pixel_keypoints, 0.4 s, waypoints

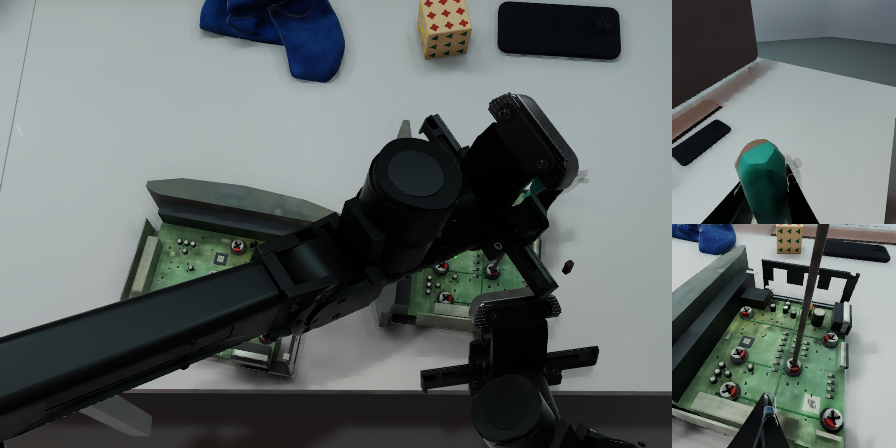R 159 91 814, -12 -66 74, 99 -13 4, 0. L 181 -42 650, 84 -35 41, 49 81 -33, 20. Camera 847, -2 -38 -93

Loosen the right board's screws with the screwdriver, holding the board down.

R687778506642643509661639509 L632551489716436520697416508
